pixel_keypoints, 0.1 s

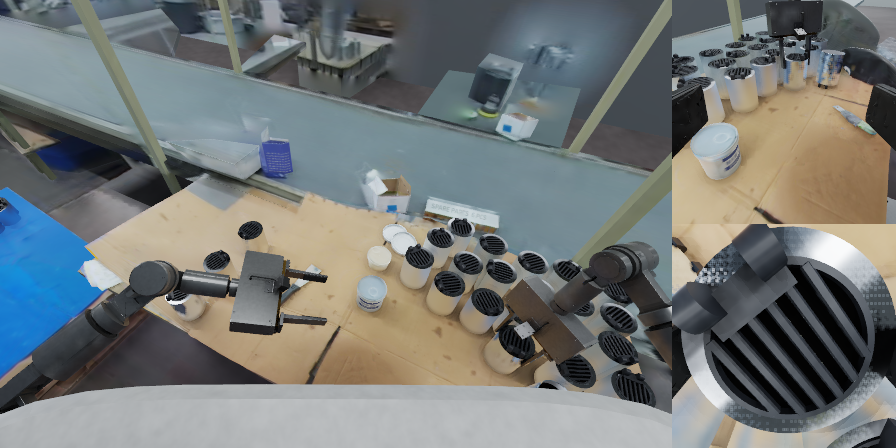R 436 296 786, -16 70 69, -36 -69 62, 82. L -33 161 688, 96 17 20, 1 74 -67, 94. Base. Head 0 48. Camera 875, 0 -66 -75

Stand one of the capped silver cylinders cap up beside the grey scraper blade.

R706643500689705505664655495 L431600493485653486488577492 B500500500 E500500
